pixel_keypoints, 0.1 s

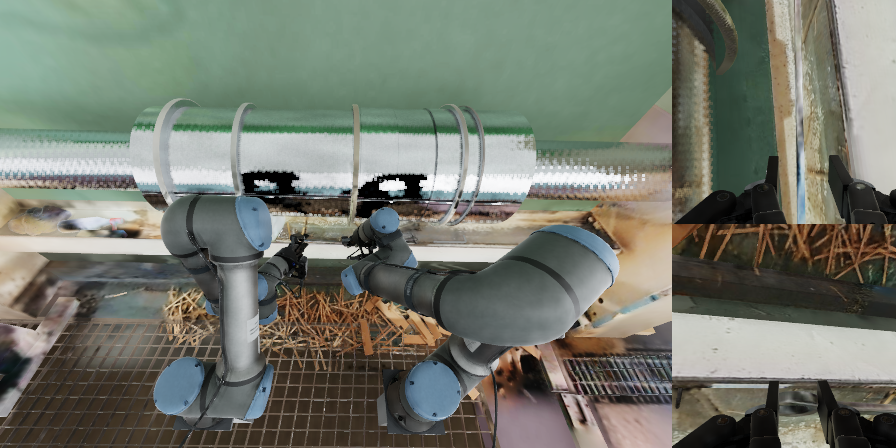R 64 81 1026, -25 31 92, -96 3 -27, 28. L -120 64 1029, 41 -43 80, -9 86 51, 36. Camera 942, 2 -64 -77

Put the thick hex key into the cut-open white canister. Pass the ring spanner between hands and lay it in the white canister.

R527519500519530496514531504 L453548506470527497471521514
